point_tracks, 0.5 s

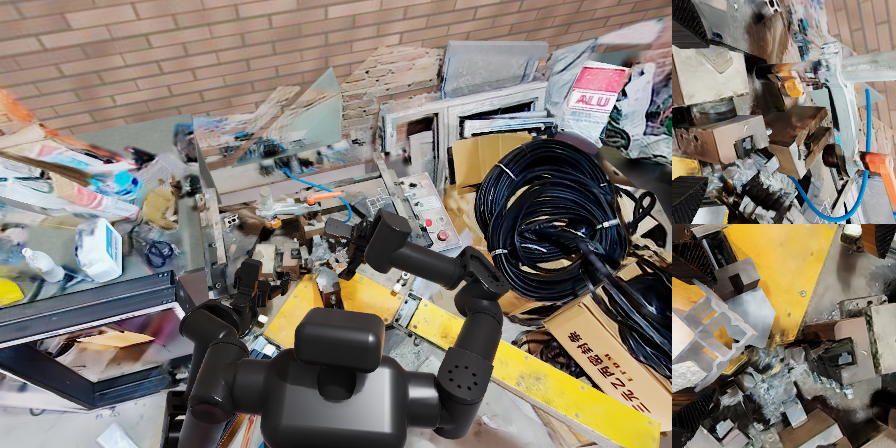R 25 121 1278, -34 42 84, 19 -85 50, 87. L -201 137 1253, 18 -39 90, 97 21 -10, 105. Camera 1328, 1 -50 -87
0: (359.1, 248.9, 1.177)
1: (340.9, 278.7, 1.251)
2: (347.0, 247.8, 1.305)
10: (256.2, 290.3, 1.145)
11: (289.8, 273.7, 1.247)
12: (250.4, 264.5, 1.259)

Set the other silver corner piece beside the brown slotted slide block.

0: (345.7, 247.4, 1.169)
1: (325.8, 269.4, 1.259)
2: (343.9, 246.7, 1.298)
